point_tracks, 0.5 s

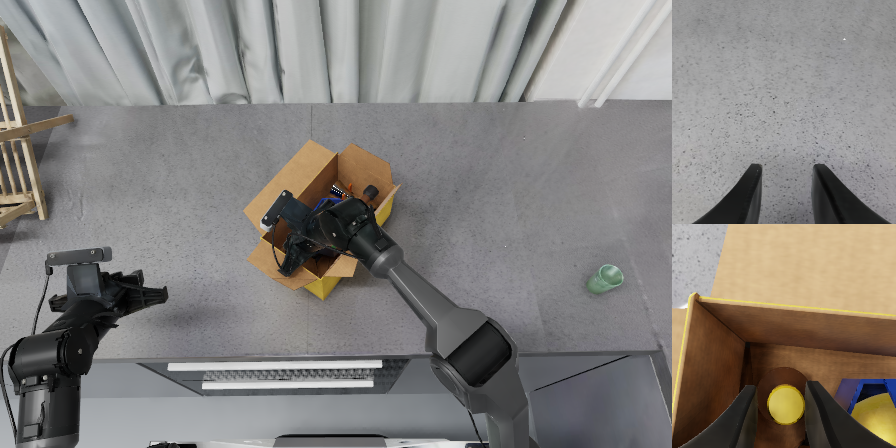R -82 35 864, -43 18 88, 50 -77 40, 25. L -332 87 719, -5 -29 96, 100 -8 3, 24. Camera 864, 0 -47 -88
0: (318.5, 231.7, 0.759)
1: (287.1, 251.7, 0.855)
2: (299.7, 233.1, 0.874)
10: (93.3, 314.4, 0.605)
11: (142.4, 277.3, 0.720)
12: (114.4, 279.5, 0.719)

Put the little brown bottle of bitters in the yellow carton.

0: (320.0, 226.0, 0.733)
1: (286.5, 245.8, 0.829)
2: (299.3, 226.9, 0.847)
10: (94.5, 307.0, 0.617)
11: (141.2, 274.0, 0.734)
12: (113.5, 276.5, 0.731)
